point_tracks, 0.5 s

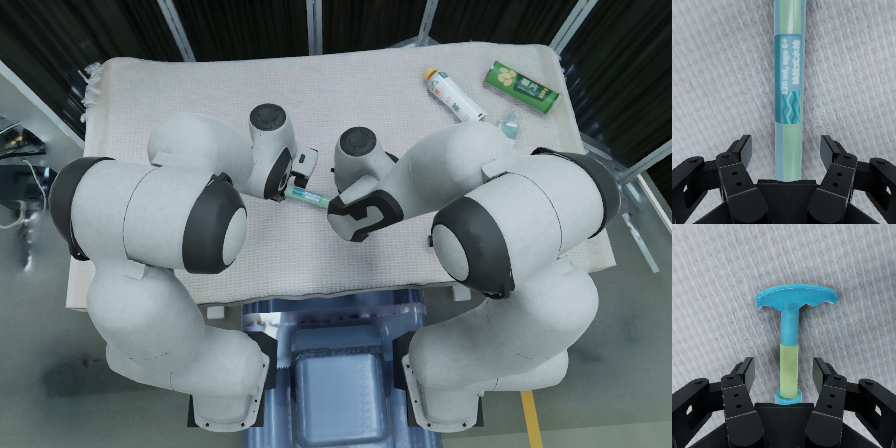R 40 -53 1149, 0 31 95, -30 91 -30, 53. L -130 -103 1164, 0 31 95, -32 90 -29, 62. Camera 1123, 1 -31 -95
0: (353.4, 185.0, 1.035)
1: (355.5, 190.9, 1.159)
2: (347.4, 216.2, 1.138)
10: (280.6, 164.1, 1.050)
11: (280.3, 198.4, 1.152)
12: (291.5, 170.5, 1.176)

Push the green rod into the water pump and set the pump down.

0: (355.8, 173.2, 0.966)
1: (359.7, 175.4, 1.096)
2: (347.3, 214.1, 1.064)
10: (276.5, 150.0, 0.980)
11: (274.8, 192.1, 1.079)
12: (290.1, 154.7, 1.110)
